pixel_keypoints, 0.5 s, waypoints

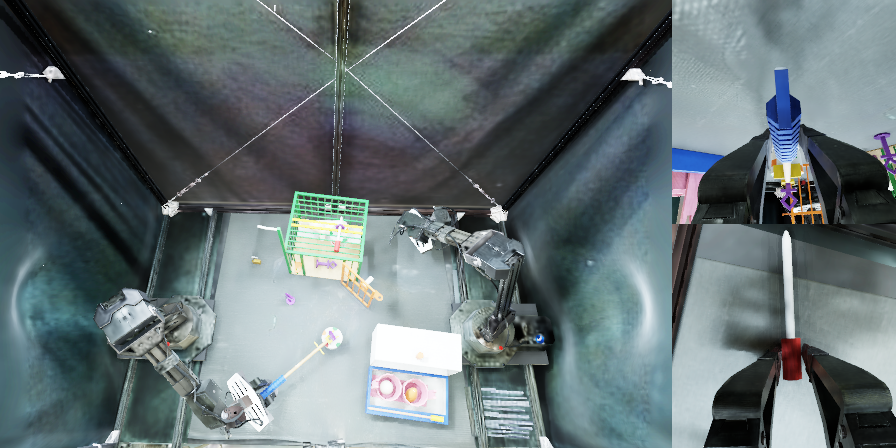R 306 52 1329, 45 28 85, 28 85 -43, 14. L -180 462 1072, 37 9 92, -64 -70 32, 20. Camera 1234, 2 -44 -90

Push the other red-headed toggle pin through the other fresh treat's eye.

R572496433581505439583512443 L412765500435739497439748503
